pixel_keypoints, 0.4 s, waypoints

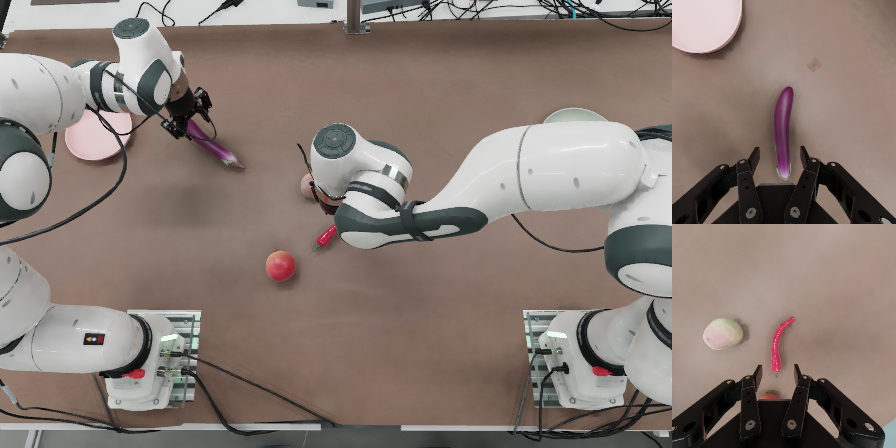R 2 -14 982, 2 33 94, 70 67 -25, 55. L -379 -261 1099, 2 31 95, 63 -74 23, 68. Camera 1059, -3 -30 -95

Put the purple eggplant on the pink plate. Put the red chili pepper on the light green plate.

R496464521488476519507504521 L345318498375339499351376498
